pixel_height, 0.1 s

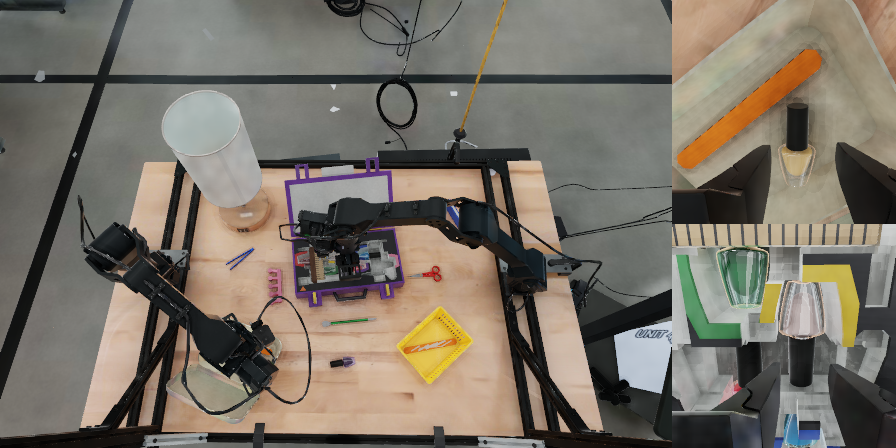R 18 1014 368, 0 100 0, -11 0 99, 23. L -217 996 105, 0 100 0, 55 0 -84, 33. Camera 1055, -1 91 41, 100 1 0

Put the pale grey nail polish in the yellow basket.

R346256032501500499501 L248358059500500500499
